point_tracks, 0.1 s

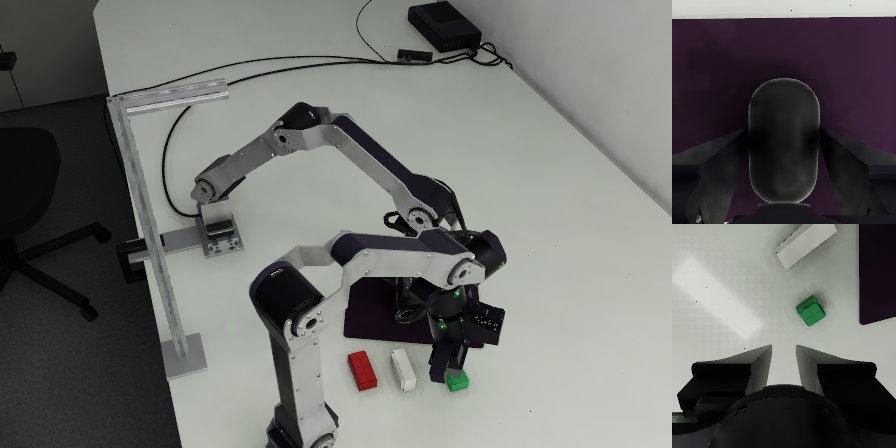R 186 217 1009, 23 74 63, 36 -67 65, 23. L 143 112 1220, 3 53 85, 99 8 -8, 59. Camera 955, 0 -73 -68
0: (448.2, 314.3, 0.933)
1: (454.3, 377.3, 0.995)
2: (461.0, 354.3, 1.023)
10: (418.7, 252.3, 1.118)
11: (435.0, 286.3, 1.216)
12: (392.2, 282.7, 1.223)

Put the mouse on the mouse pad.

0: (448.2, 314.3, 0.933)
1: (454.3, 377.4, 0.995)
2: (461.0, 354.2, 1.023)
10: (418.2, 257.7, 1.126)
11: (423.4, 289.9, 1.226)
12: (402.7, 288.0, 1.229)
